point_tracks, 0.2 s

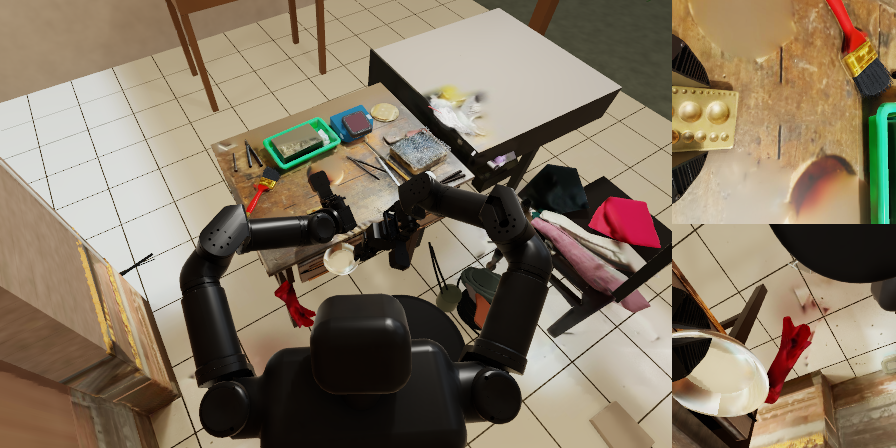R 69 99 1208, -51 52 68, -85 -23 -47, 6. L -53 -24 1244, -28 1 96, 88 -41 26, 54. Camera 1029, -1 -57 -82
0: (381.6, 236.6, 1.126)
1: (362.0, 257.0, 1.214)
2: (355.0, 255.4, 1.202)
10: (329.1, 215.2, 1.129)
11: (329.4, 211.7, 1.254)
12: (308.8, 221.0, 1.235)

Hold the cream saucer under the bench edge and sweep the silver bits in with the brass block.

0: (381.6, 236.6, 1.126)
1: (361.2, 256.8, 1.213)
2: (355.8, 255.6, 1.203)
10: (331.0, 218.8, 1.123)
11: (325.5, 217.9, 1.243)
12: (316.3, 222.1, 1.234)
